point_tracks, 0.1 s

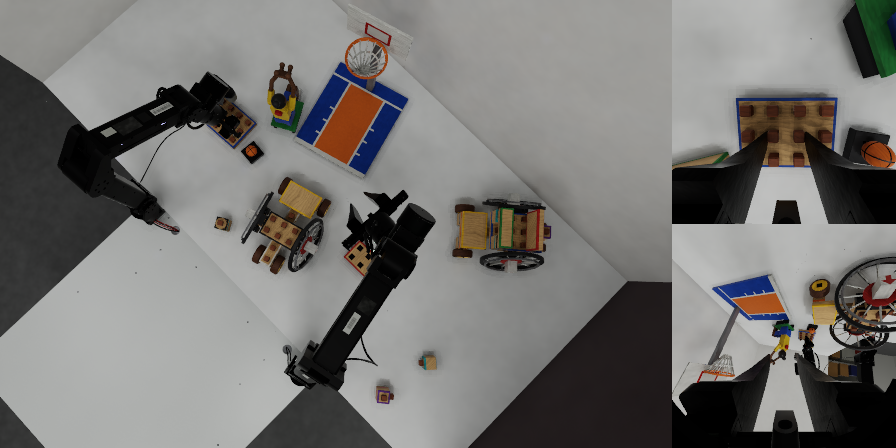R 53 -51 1005, -38 -57 73, -75 65 12, 36. L -302 -286 1241, 16 -9 98, 75 65 -7, 45. Camera 1233, 0 -11 -99
0: (384.3, 232.3, 0.917)
1: (369.2, 192.7, 1.001)
2: (350.2, 209.1, 1.008)
10: (206.4, 113.2, 1.123)
11: (234.7, 127.6, 1.239)
12: (217.2, 112.4, 1.243)

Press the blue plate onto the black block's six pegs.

0: (384.4, 232.2, 0.917)
1: (369.2, 192.6, 1.002)
2: (350.3, 209.1, 1.008)
10: (205.3, 110.6, 1.105)
11: (228.0, 120.1, 1.222)
12: (222.6, 115.4, 1.223)
